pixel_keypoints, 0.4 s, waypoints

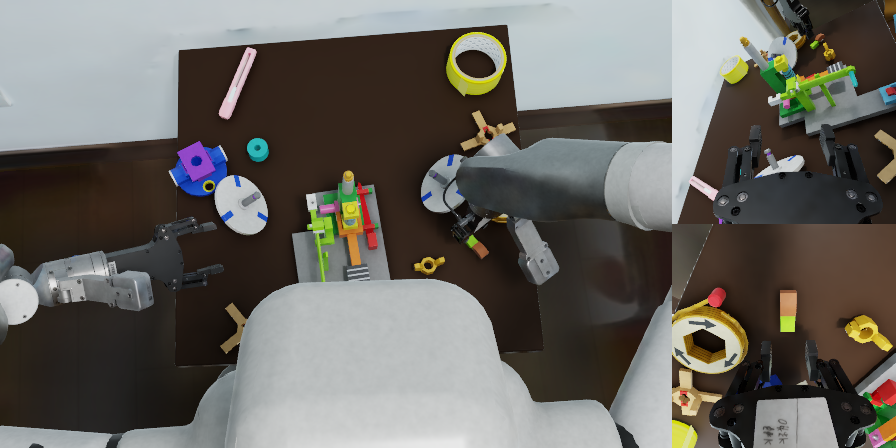R 211 6 1283, 0 30 96, -78 59 -18, 30. L -176 34 1144, 91 -21 35, 13 96 24, 53. Camera 1291, 0 -28 -96

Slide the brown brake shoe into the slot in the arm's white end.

R649469500649491500623522500 L276564494369575495359494494
